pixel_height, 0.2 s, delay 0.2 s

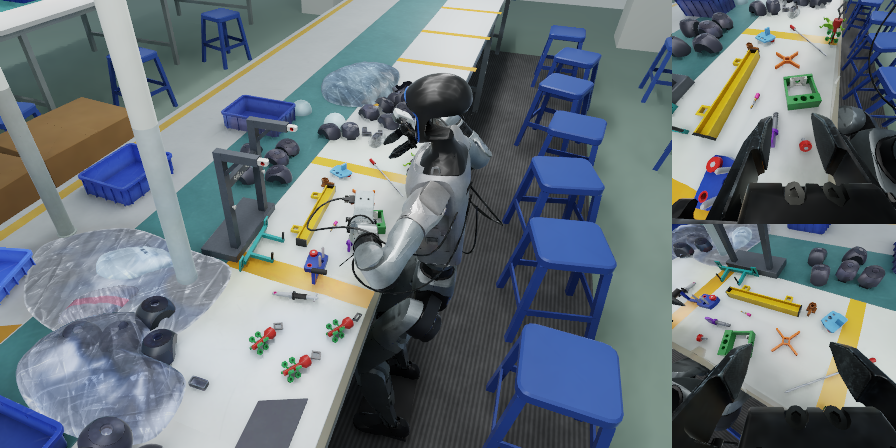R 162 717 1254, -80 60 -10, -8 6 100, 82. L 69 785 980, 5 51 86, 100 4 -8, 39. Camera 893, 0 63 78, 100 0 0

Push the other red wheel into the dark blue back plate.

R389149176 L372249042472479495501
